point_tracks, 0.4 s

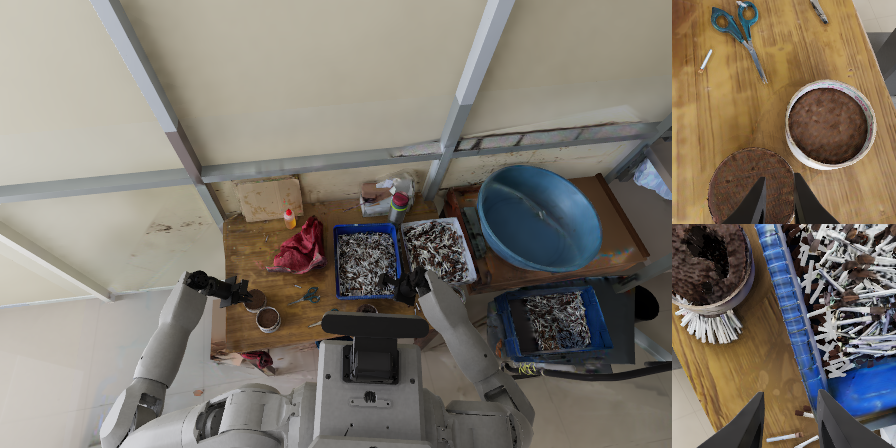R 218 256 1368, -27 42 87, 26 -84 48, 28. L -307 264 1351, 68 39 63, -5 87 -48, 15. Camera 1432, 0 -49 -87
0: (411.8, 286.4, 1.264)
1: (395.7, 301.8, 1.356)
2: (398.2, 289.5, 1.379)
10: (219.8, 289.2, 1.276)
11: (248.4, 303.6, 1.343)
12: (250.0, 293.9, 1.360)

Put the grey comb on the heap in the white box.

0: (435.0, 283.8, 1.299)
1: (421.3, 299.1, 1.395)
2: (425.9, 287.7, 1.417)
10: (219.5, 288.5, 1.275)
11: (248.0, 303.0, 1.342)
12: (249.7, 293.0, 1.360)
